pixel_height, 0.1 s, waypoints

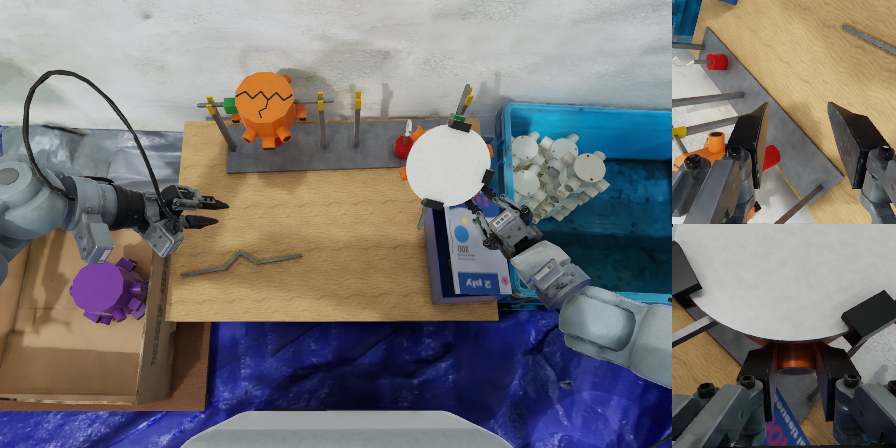R 222 783 298, -47 30 83, 71 -43 56, 23. L -219 780 251, 64 74 18, -60 64 -48, 38. Camera 1184, -2 96 28, 100 2 0

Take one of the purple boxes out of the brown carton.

R482183409499511504477 L198219400487478506499
